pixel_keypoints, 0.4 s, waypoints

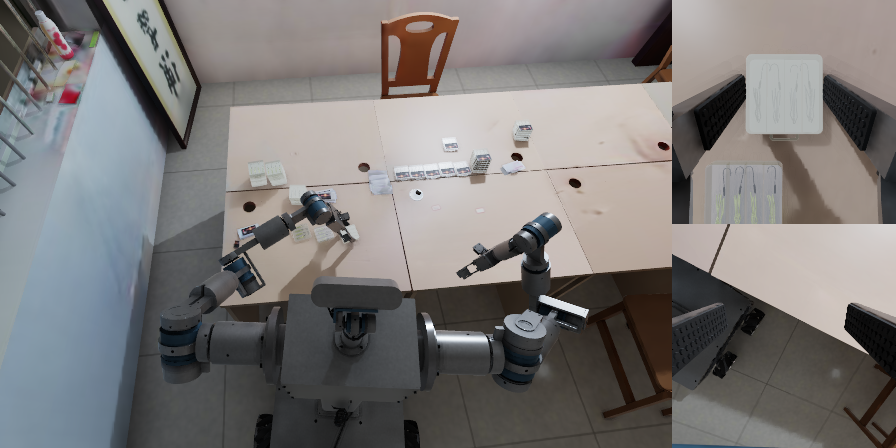R 448 144 1295, -5 28 96, 84 -51 19, 93. L 55 34 1553, 40 32 86, 32 83 -46, 65. Camera 1388, 2 -49 -87

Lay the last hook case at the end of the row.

R647553499619576500645550500 L502498500517528498510498502
